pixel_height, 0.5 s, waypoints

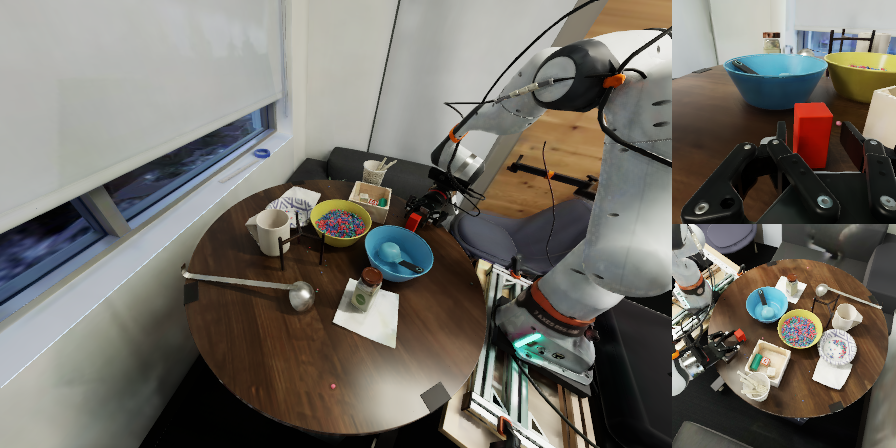R 306 427 554, -68 12 -73, -73 1 68, 55. Camera 468, 8 65 76, 99 -12 0

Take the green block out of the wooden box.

R422208076515485503499
